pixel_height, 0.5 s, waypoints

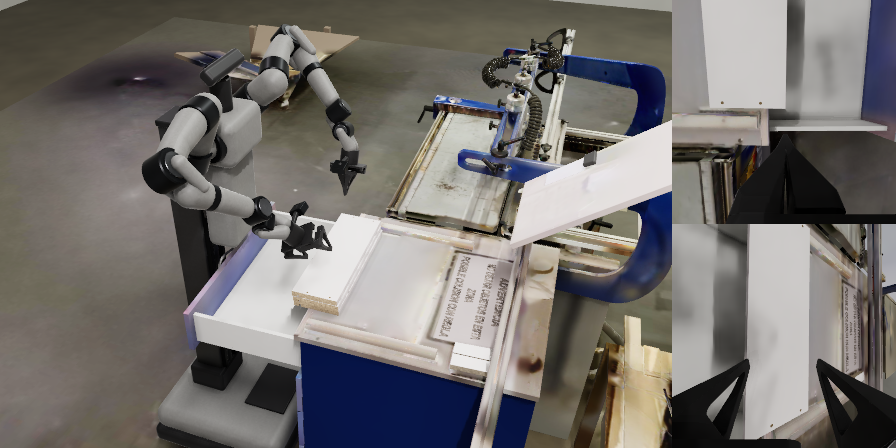R -52 1089 1459, 60 75 29, 80 -53 -28, 82. L 30 1086 1767, -11 94 -33, -94 1 33, 0. Camera 1166, 0 56 83, 100 0 0

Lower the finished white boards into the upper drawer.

R309248065500495478501 L334184082500499497500
